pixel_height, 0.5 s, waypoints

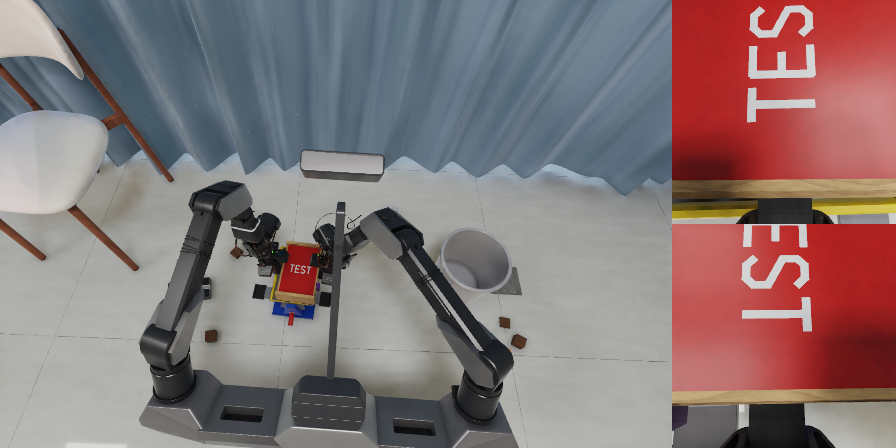R -17 1104 425, -25 97 1, 13 2 99, 24. L -180 1102 446, 20 98 -4, -14 -2 -99, 24. Camera 1284, 2 87 49, 100 -2 0

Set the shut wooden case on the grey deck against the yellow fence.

R321270183501498500476 L272265185501499500476
